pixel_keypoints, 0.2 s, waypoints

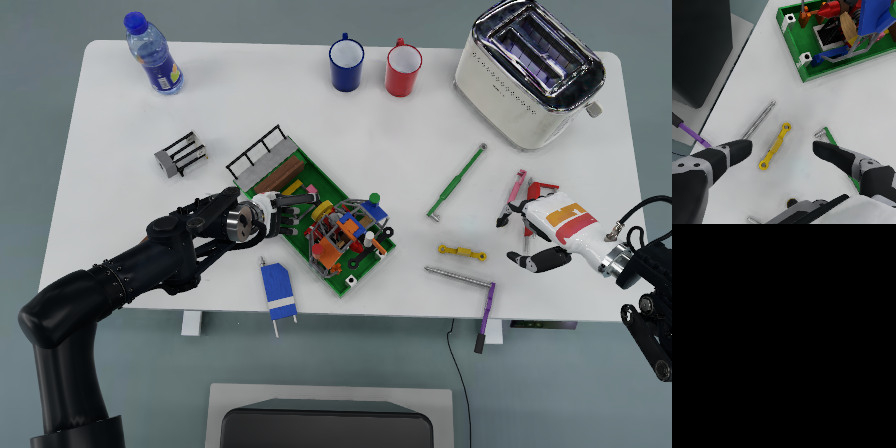R 270 23 828, -55 25 80, -34 -94 5, 43, tips -7 99 205, -9 164 210, -16 119 145, -37 123 145, -55 128 144. L -37 -43 954, 94 -16 30, -30 1 95, 12, tips -16 128 183, -10 168 182, 1 134 131, 21 141 129, 39 150 128. Camera 1023, 0 -29 -96

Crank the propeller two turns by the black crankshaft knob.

R737493500675551500660492500t500501500i500499500m500500500 L420477506482463500486462512t500500500i500500500
